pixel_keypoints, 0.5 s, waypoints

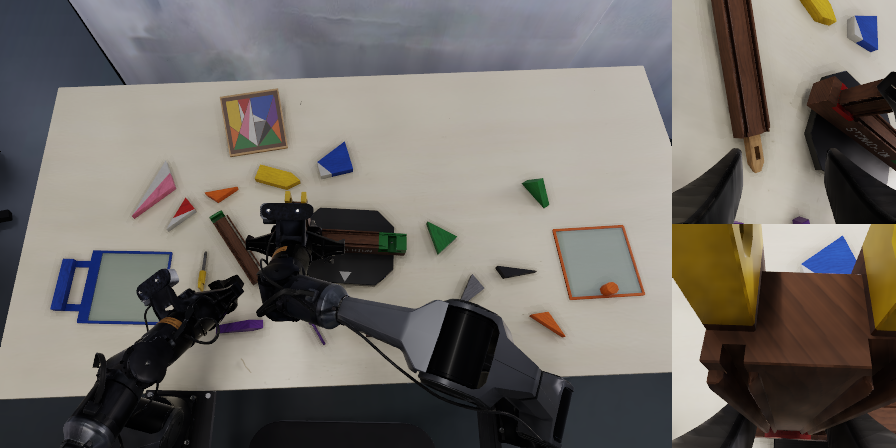R -64 6 844, 5 -39 92, 100 4 -4, 34. L -188 110 797, 31 -36 88, 76 -47 -46, 42. Camera 907, -1 -37 -93

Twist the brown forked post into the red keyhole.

R471548500453509497479502503 L349654500404584499378607502
